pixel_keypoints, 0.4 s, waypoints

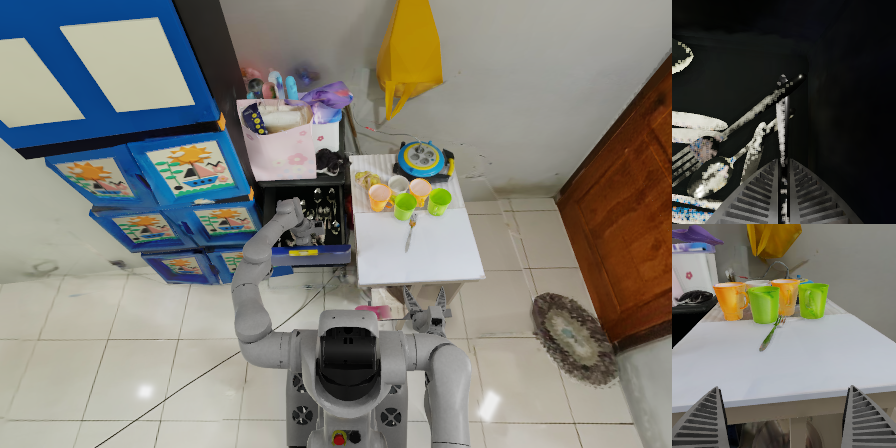R 306 230 1305, 5 -61 79, 100 4 -3, 119. L -104 130 1696, 21 58 79, 5 80 -60, 7. Camera 1290, -2 -52 -86

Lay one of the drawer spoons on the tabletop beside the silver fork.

L463514483471537487471533482
